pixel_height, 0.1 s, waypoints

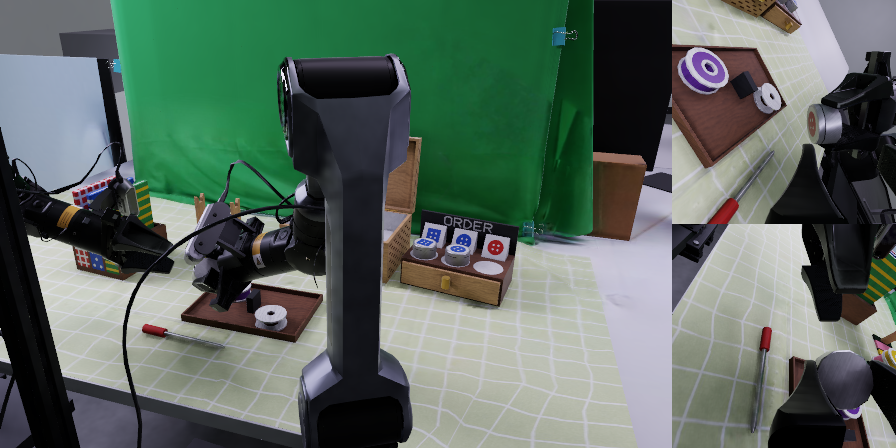R -188 371 699, -73 45 51, 26 -51 82, 42. L -256 355 713, 94 32 -11, 20 -80 -57, 50. Camera 490, 0 39 92, 100 0 0

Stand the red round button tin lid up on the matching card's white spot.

R208270119500501500458 L169257134502496505499
